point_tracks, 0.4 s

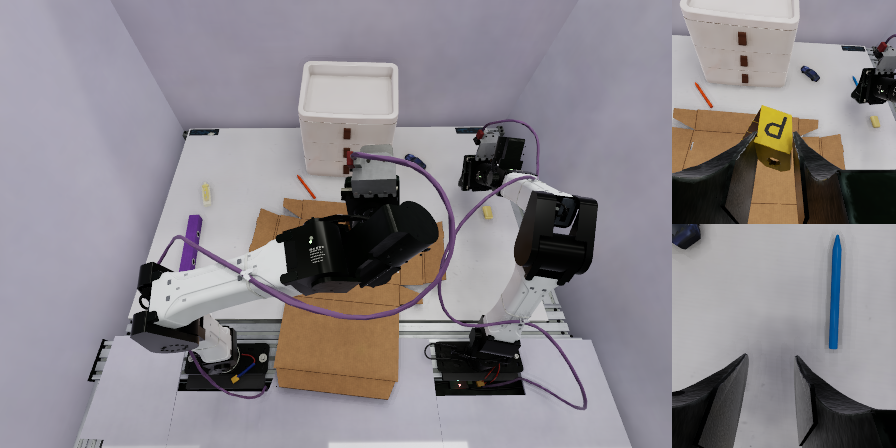R 397 -131 981, -10 -29 95, 99 -7 9, 36. L 70 -57 564, 12 -76 64, 98 -1 -19, 27. Camera 853, -2 -51 -86
0: (488.3, 188.4, 0.867)
1: (457.7, 181.6, 0.978)
2: (475.2, 180.5, 0.983)
10: (373.2, 246.4, 0.487)
11: (389.6, 191.1, 0.560)
12: (362.7, 191.9, 0.569)

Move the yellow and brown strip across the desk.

0: (503.8, 187.4, 0.892)
1: (473.5, 174.4, 0.997)
2: (491.1, 172.6, 1.000)
10: (381.3, 264.4, 0.527)
11: (391.2, 209.2, 0.599)
12: (368.3, 210.4, 0.606)
